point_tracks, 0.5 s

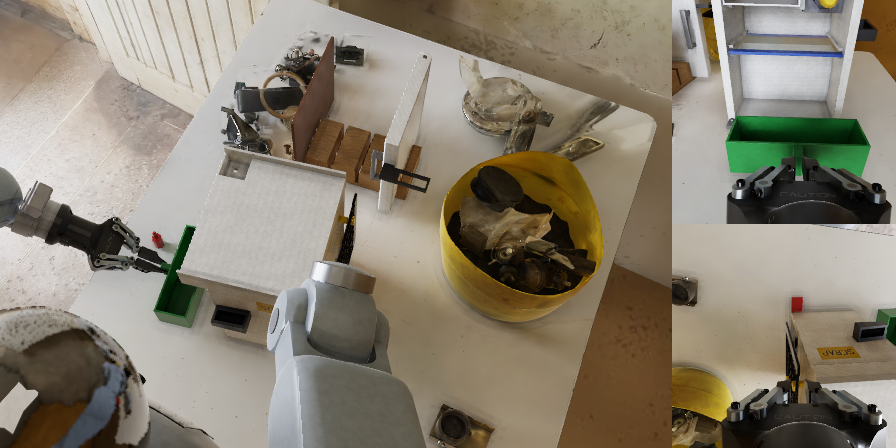R -11 113 915, -3 6 100, -96 -27 -1, 16. L -284 73 1206, 86 40 31, -24 86 -45, 10. Camera 1156, 0 -46 -89
0: (328.5, 320.8, 0.795)
1: (340.8, 317.7, 0.915)
2: (313.1, 310.1, 0.915)
10: (95.6, 239.9, 1.169)
11: (162.1, 276.2, 1.200)
12: (168.3, 260.2, 1.213)

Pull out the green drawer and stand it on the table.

0: (326.2, 322.0, 0.795)
1: (339.4, 318.8, 0.915)
2: (311.8, 311.3, 0.915)
10: (93.8, 243.5, 1.180)
11: (160.9, 276.8, 1.213)
12: (165.0, 266.2, 1.222)
